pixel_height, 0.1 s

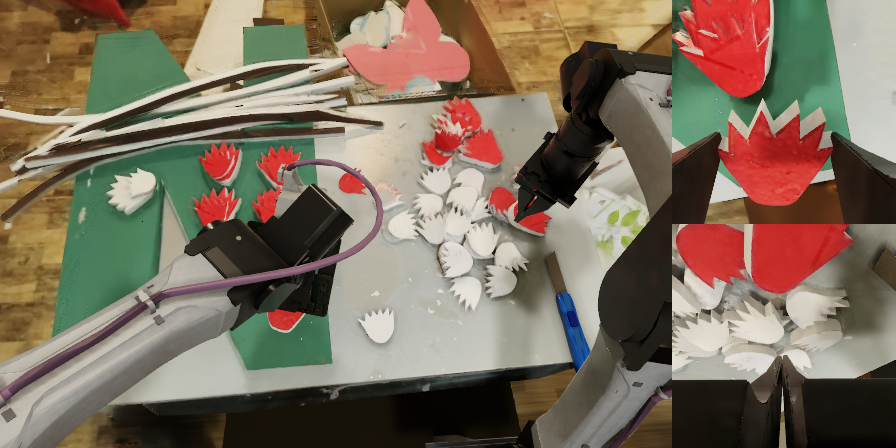R 282 630 266, 0 100 -10, 73 -7 -68, 0. L -65 630 146, 6 95 32, 98 1 -20, 69. Camera 700, 0 93 37, 100 0 0

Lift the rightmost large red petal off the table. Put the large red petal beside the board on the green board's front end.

R526208075504504503500 L282289078501502500493
